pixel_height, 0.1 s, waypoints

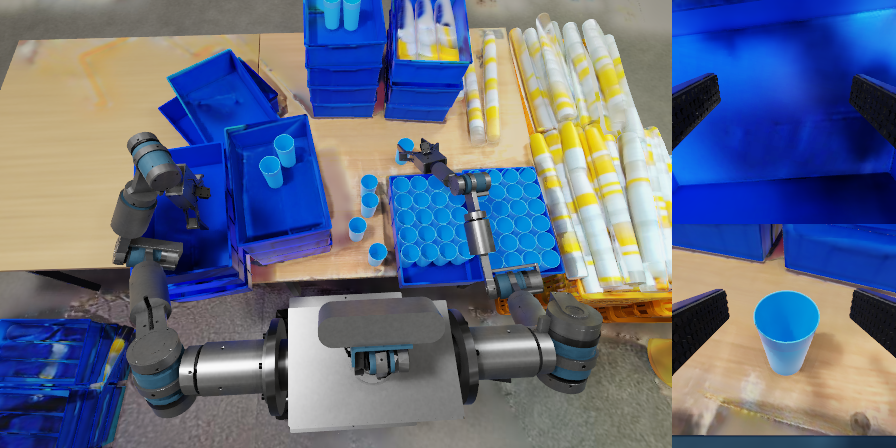R 273 1126 759, -22 57 79, 96 0 27, 86. L -377 939 398, -1 100 3, 5 3 -100, 93. Camera 1271, 0 93 36, 100 0 0

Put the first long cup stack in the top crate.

R405145105500500500498 L207213333
